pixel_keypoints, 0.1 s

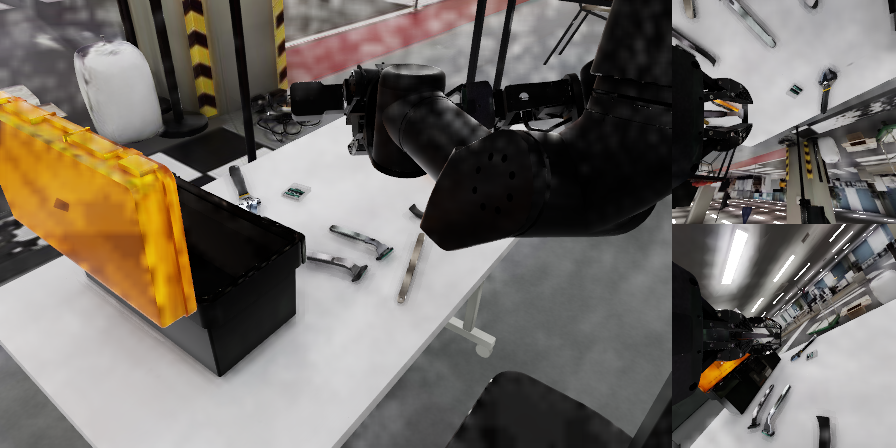R 101 -173 848, -98 10 17, 9 99 -6, 13. L 34 -163 907, -15 9 98, -7 -99 8, 37. Camera 544, 0 -82 -57

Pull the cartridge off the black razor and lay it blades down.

R632332499559338498560355499 L529337509516359506516375509
